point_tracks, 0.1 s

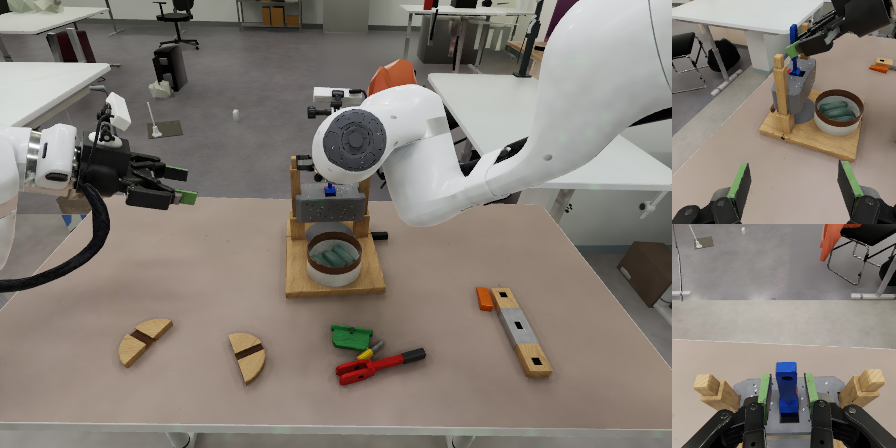R -10 -119 745, -9 -8 99, 99 -4 9, 30. L -253 -65 640, 78 11 61, 47 55 -69, 81. Camera 563, 3 -79 -61
0: (336.5, 159.9, 0.626)
1: (318.5, 165.7, 0.742)
2: (343.1, 165.0, 0.747)
10: (111.1, 173.7, 0.566)
11: (196.8, 201.4, 0.605)
12: (185.4, 173.6, 0.675)

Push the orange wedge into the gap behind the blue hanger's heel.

0: (337.4, 154.5, 0.604)
1: (318.8, 161.4, 0.721)
2: (344.0, 160.7, 0.726)
10: (111.0, 173.8, 0.566)
11: (196.8, 201.6, 0.605)
12: (185.3, 173.6, 0.675)
